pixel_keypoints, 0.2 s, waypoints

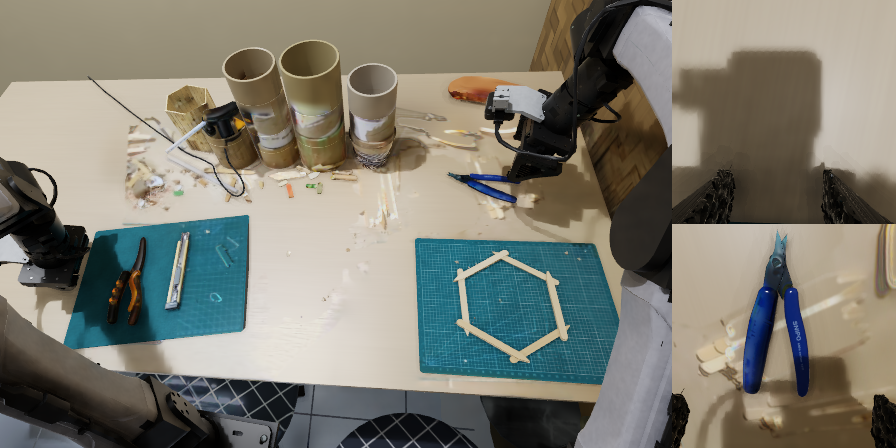R 302 -113 599, -16 42 89, 34 -83 45, 89. L -470 90 636, -32 51 80, -10 -85 51, 45. Camera 572, -8 -50 -86

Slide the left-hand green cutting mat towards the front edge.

R736321500677438498685362502 L233534504264559509253609506
